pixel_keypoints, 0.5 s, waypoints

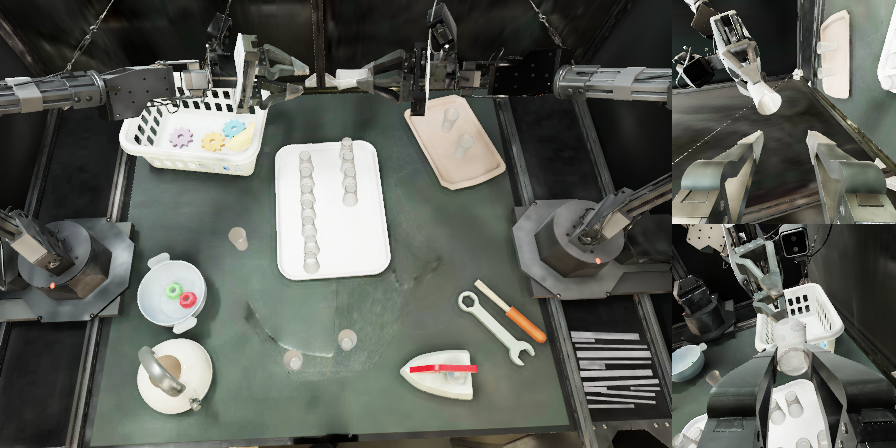R 46 -244 746, -99 -8 14, 15 -80 58, 26. L -62 -244 758, 93 -15 33, -26 37 89, 51. Camera 842, 0 -41 -91

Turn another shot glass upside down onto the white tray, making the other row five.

R636265459560294516566276513 L381287444443319479463289477
